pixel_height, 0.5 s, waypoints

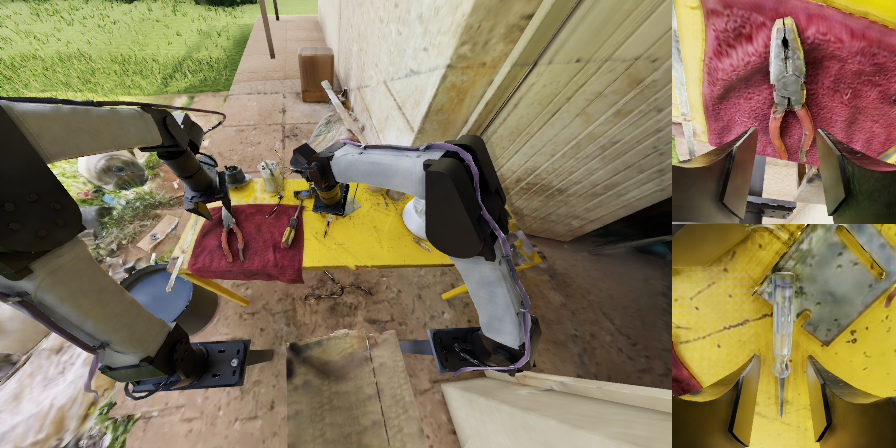R -6 494 358, 9 92 39, 98 -1 -22, 41. L -325 444 322, -4 99 10, 94 0 35, 52. Camera 515, 2 84 55, 100 -2 0

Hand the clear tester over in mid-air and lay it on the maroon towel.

R330214024500500501499 L217209086502500500501
